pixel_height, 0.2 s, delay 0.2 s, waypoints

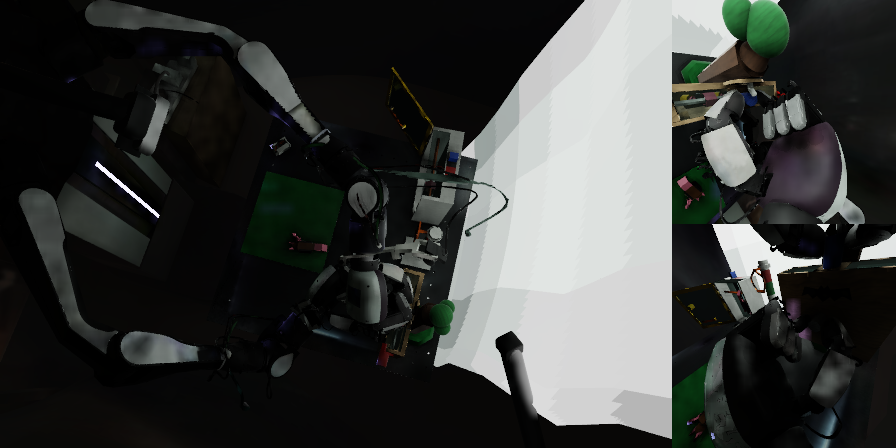R 83 1044 108, 96 10 -28, -28 -1 -96, 17, tips 20 93 72, 20 50 76, 16 74 8, 35 72 0, 52 73 -14. L 118 959 99, 38 92 -11, -27 -1 -96, 18, tips 33 -91 67, 30 -45 68, 21 -72 11, 36 -69 -3, 50 -67 -14. Camera 1162, 0 97 26, 100 0 0

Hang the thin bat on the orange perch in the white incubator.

R382309118500500499483t500500500i500499500l500500500 L401310201500501501482l500500500
